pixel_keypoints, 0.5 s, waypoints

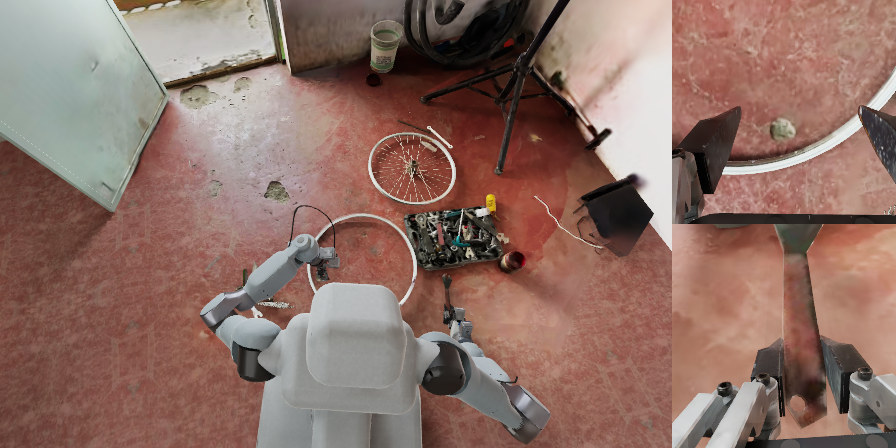R 517 378 1499, 4 -41 91, 100 6 -2, 24. L -29 204 1412, 27 40 87, -5 91 -40, 75. Camera 1557, 0 -40 -92

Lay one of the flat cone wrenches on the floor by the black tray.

R617649506608622506613623506 L485557500493586500494554500
